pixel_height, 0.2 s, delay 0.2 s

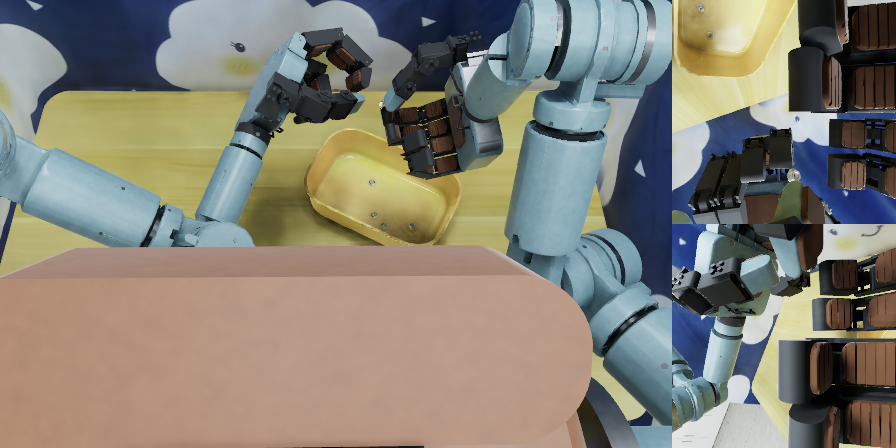R 66 563 433, -99 12 1, -12 -99 7, 8, tips -69 -82 99, -70 -102 106, -45 -105 99, -14 -82 62, 5 -92 53. L 41 544 453, 90 40 -18, 14 11 98, 20, tips -72 82 100, -70 109 105, -48 122 106, -12 82 60, 8 91 52. Camera 846, 1 90 44, 100 -1 0

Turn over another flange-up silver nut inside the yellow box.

R382111285498501502499t499500501i500500500r500500500l500500500 L366092302500500500501t501500499i500499500m500499500r500500500l500500500
